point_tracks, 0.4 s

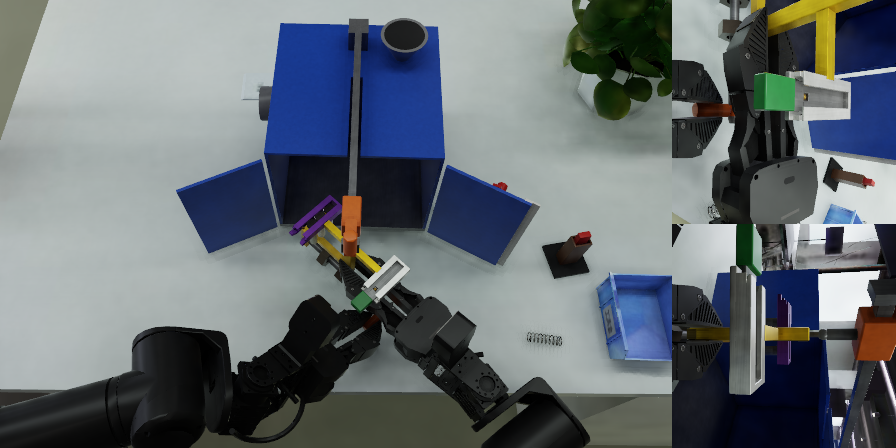R 21 62 837, -70 -60 39, 72 -63 31, 12. L 47 152 836, 55 -19 81, 70 64 -33, 13. Camera 871, -1 -46 -89
0: (409.9, 318.8, 0.791)
1: (342.3, 272.1, 0.832)
2: (357.5, 258.2, 0.842)
10: (321.7, 356.3, 0.739)
11: (375.7, 333.5, 0.831)
12: (359.8, 318.0, 0.842)

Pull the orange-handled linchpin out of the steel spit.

0: (409.9, 318.8, 0.791)
1: (345.3, 269.5, 0.834)
2: (354.7, 260.8, 0.840)
10: (319.5, 357.8, 0.737)
11: (369.5, 332.8, 0.833)
12: (360.0, 323.5, 0.839)
